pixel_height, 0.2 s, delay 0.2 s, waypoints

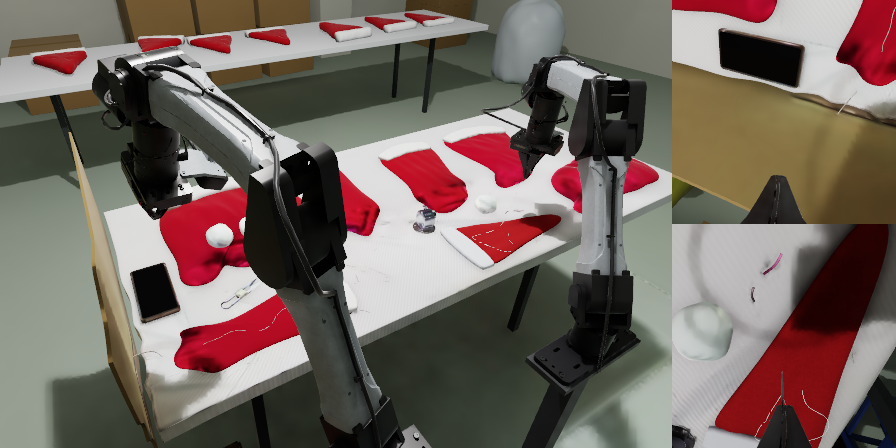R 463 515 954, 0 100 3, 74 2 -67, 0. L -276 378 575, -29 92 25, 54 38 -75, 0. Camera 659, 0 57 82, 100 0 0

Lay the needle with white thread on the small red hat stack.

R529169154503501499499 L156206293503499503500
